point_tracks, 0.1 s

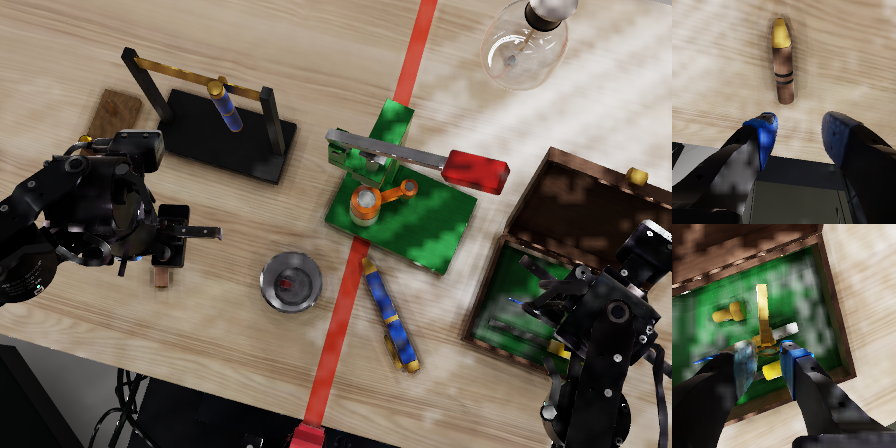R 264 92 755, 27 10 96, 75 61 -27, 14. L -189 29 756, 2 28 96, 100 3 -3, 29. Camera 818, 0 -22 -98
0: (598.9, 315.1, 0.640)
1: (575.7, 302.0, 0.759)
2: (603.1, 323.0, 0.750)
10: (120.4, 219.5, 0.641)
11: (178.5, 252.4, 0.755)
12: (132.3, 251.1, 0.757)

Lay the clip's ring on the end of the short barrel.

0: (587.4, 318.9, 0.628)
1: (559.1, 307.1, 0.748)
2: (575.1, 319.5, 0.744)
10: (117.5, 236.5, 0.635)
11: (177.3, 261.1, 0.752)
12: (129.8, 256.0, 0.754)
